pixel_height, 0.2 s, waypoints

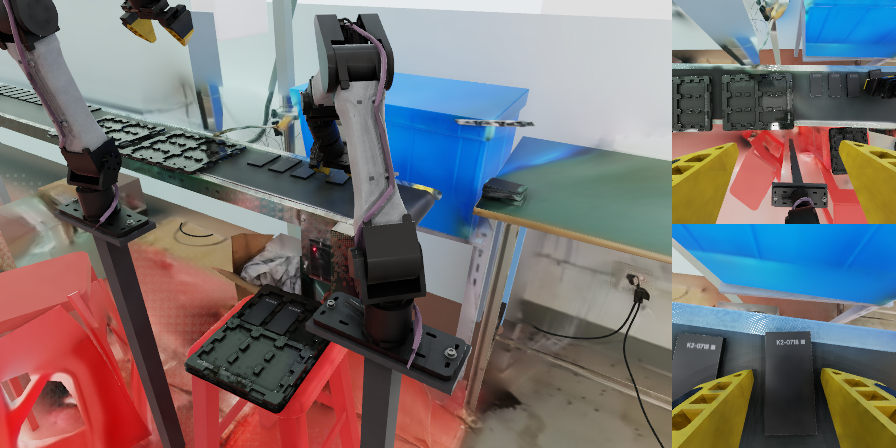R 10 423 974, 22 83 51, 92 -1 -39, 63. L -363 129 1013, 22 89 40, 87 0 -49, 94. Camera 439, 0 50 86, 100 0 0

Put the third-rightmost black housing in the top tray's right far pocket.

R340172016500500500467 L167038310
